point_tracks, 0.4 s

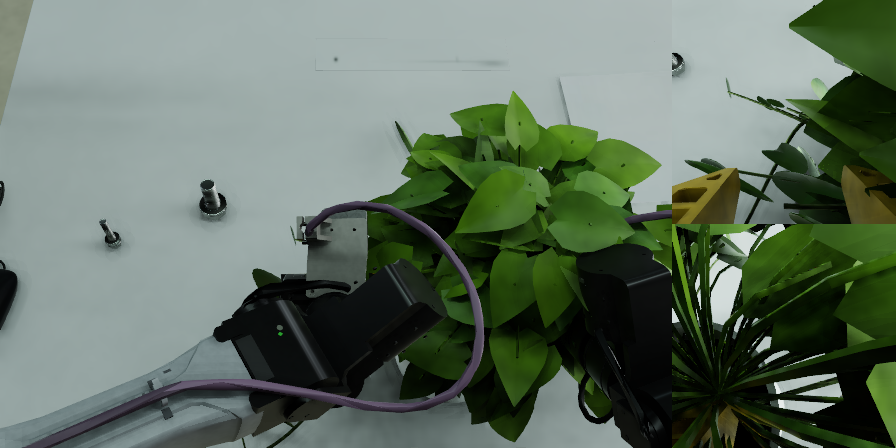R 226 69 756, -8 -29 95, 99 4 9, 52. L 6 60 745, 7 -31 95, 100 -2 -8, 53. Camera 876, 0 -48 -88
0: (605.2, 343.4, 0.641)
1: (521.6, 289.8, 0.752)
2: (589.3, 292.3, 0.759)
10: (334.0, 337.1, 0.631)
11: (378.3, 282.9, 0.742)
12: (306.7, 284.1, 0.747)

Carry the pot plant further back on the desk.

0: (591.9, 347.6, 0.654)
1: (512.9, 284.2, 0.760)
2: (578.3, 288.2, 0.768)
10: (372.8, 344.5, 0.650)
11: (409.7, 281.8, 0.758)
12: (340.5, 284.9, 0.764)
